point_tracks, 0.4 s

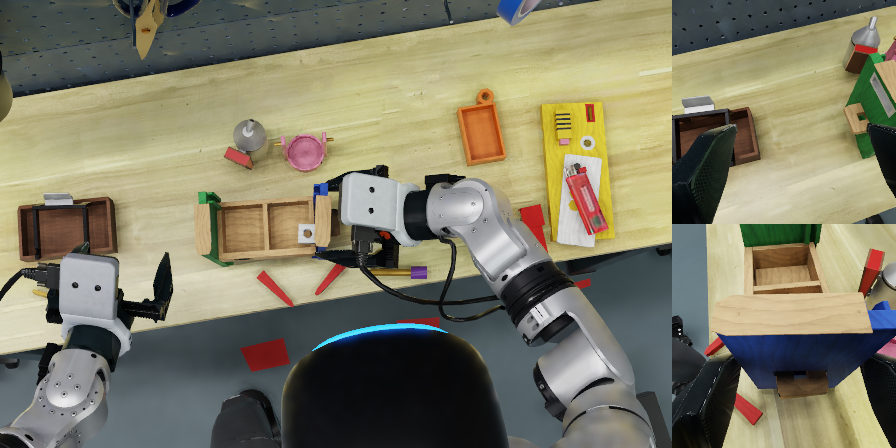R -9 -3 967, -85 5 53, 5 -98 18, 66. L -211 33 913, 10 -71 69, 99 13 -2, 78. Camera 1029, 0 -17 -99
0: (429.4, 214.4, 0.904)
1: (325.0, 261.6, 0.959)
2: (329.3, 181.6, 0.975)
10: (89.2, 355.1, 0.830)
11: (172.7, 263.4, 0.912)
12: (75.9, 250.9, 0.914)

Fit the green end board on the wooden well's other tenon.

0: (429.0, 216.1, 0.911)
1: (327.6, 243.4, 0.972)
2: (330.1, 201.6, 0.981)
10: (89.4, 355.2, 0.830)
11: (172.0, 263.3, 0.912)
12: (76.9, 251.1, 0.914)
